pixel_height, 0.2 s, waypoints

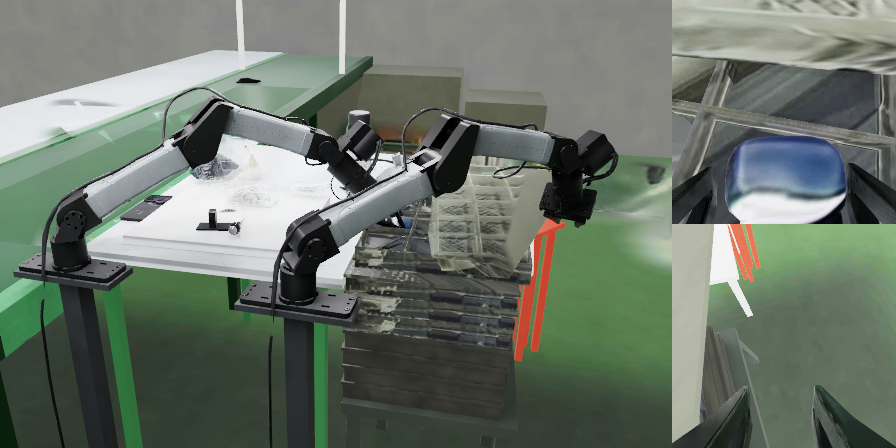R 511 494 1252, 33 75 57, 86 2 -51, 38. L 140 499 1265, 72 69 -1, -2 0 -100, 73. Camera 552, 0 37 93, 100 -1 0

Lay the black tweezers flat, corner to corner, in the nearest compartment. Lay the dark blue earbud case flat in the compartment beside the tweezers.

R566219060500500499484 L391206084499499501499
